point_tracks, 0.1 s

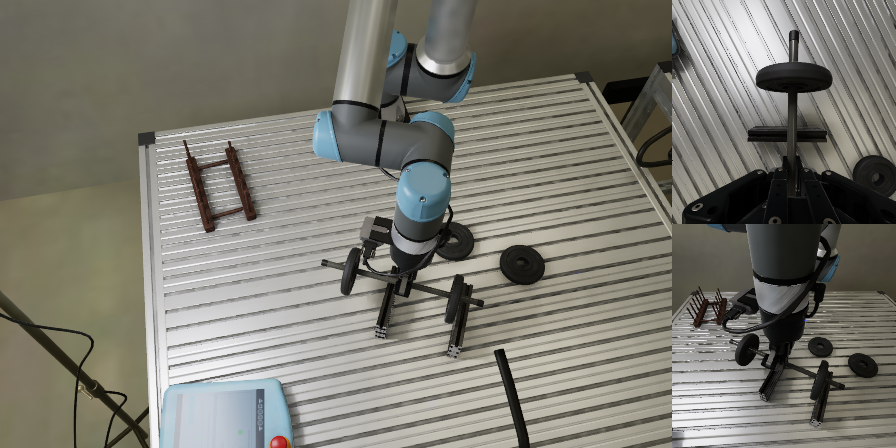R 129 110 1130, 1 53 85, 29 -81 51, 12. Camera 1126, 0 -55 -84
0: (411.9, 251.1, 1.028)
1: (403.5, 290.5, 1.122)
2: (407.5, 275.8, 1.138)

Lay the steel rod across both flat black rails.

0: (412.6, 249.5, 1.023)
1: (404.7, 287.0, 1.118)
2: (407.2, 277.6, 1.129)
